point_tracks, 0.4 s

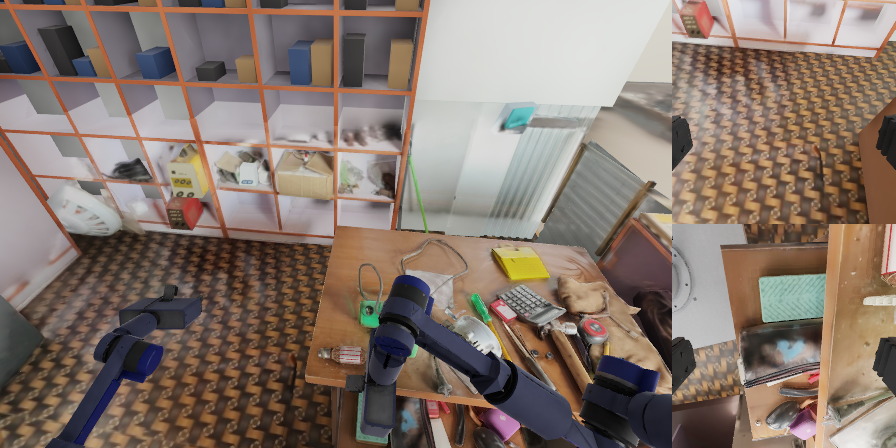R 73 338 626, -1 66 75, 16 -74 65, 82. L -413 204 869, 1 -8 100, 100 0 -1, 82. Base. Head 0 39. Camera 788, 0 -77 -63
0: (380.3, 378.5, 0.536)
1: (371.3, 426.9, 0.593)
2: (375.6, 370.0, 0.659)
10: (159.0, 315.2, 0.749)
11: (202.6, 299.1, 0.868)
12: (165.3, 299.1, 0.869)
base: (0.000, 0.000, 0.000)
head: (0.000, 0.685)

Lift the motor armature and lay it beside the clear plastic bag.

0: (380.3, 378.4, 0.536)
1: (371.3, 426.9, 0.593)
2: (375.6, 370.0, 0.659)
10: (158.9, 315.2, 0.749)
11: (202.6, 299.1, 0.868)
12: (165.3, 299.0, 0.869)
base: (0.019, 0.007, 0.003)
